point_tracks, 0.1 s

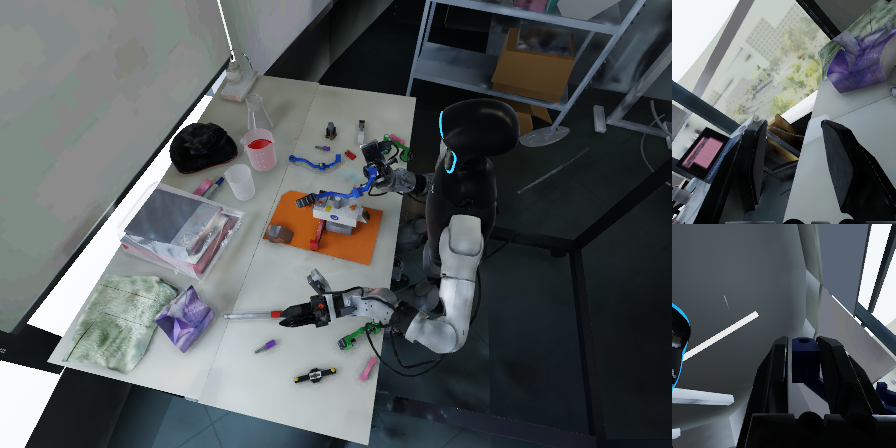R 80 -128 784, -34 -7 -94, -89 35 29, 18. L -112 207 756, -97 19 -13, -16 -13 98, 34. Camera 902, 0 -53 -85
0: (382.5, 178.0, 0.896)
1: (379.0, 164.3, 0.778)
2: (363.6, 170.9, 0.789)
10: (338.2, 306.6, 0.772)
11: (284.7, 313.8, 0.783)
12: (285.0, 323.7, 0.730)

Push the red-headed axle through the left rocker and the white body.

0: (382.5, 178.0, 0.896)
1: (375.3, 165.8, 0.781)
2: (367.2, 169.3, 0.786)
10: (332.7, 309.3, 0.761)
11: (283.7, 318.2, 0.798)
12: (281.3, 334.6, 0.747)
